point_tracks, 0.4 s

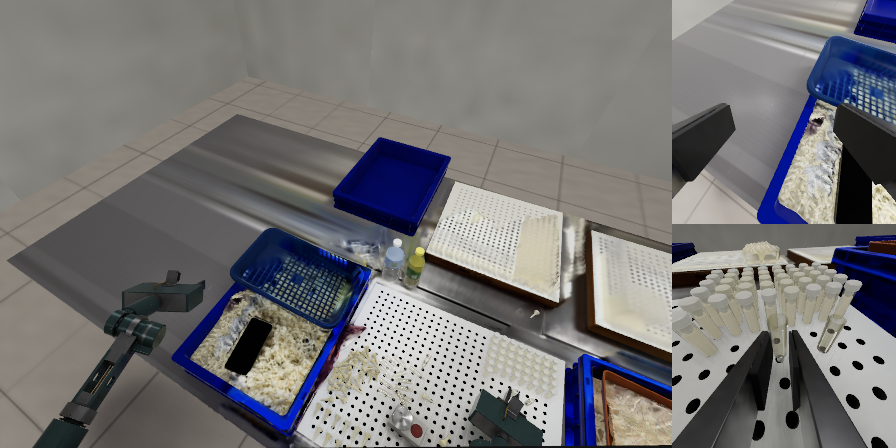R 479 469 871, 58 -21 79, 77 46 -44, 12. L -412 168 880, -1 -6 100, 100 4 1, 80. Base. Camera 982, 0 -69 -72
0: (504.4, 427.8, 0.776)
1: (505.9, 392.3, 0.878)
2: (517.9, 400.7, 0.864)
10: (163.0, 297.7, 0.760)
11: (204.3, 285.6, 0.881)
12: (167.8, 284.3, 0.879)
base: (0.000, 0.000, 0.000)

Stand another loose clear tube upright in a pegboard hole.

0: (503.4, 428.0, 0.780)
1: (506.0, 393.4, 0.881)
2: (515.9, 400.3, 0.869)
10: (163.0, 297.6, 0.760)
11: (204.4, 285.5, 0.881)
12: (167.8, 284.2, 0.879)
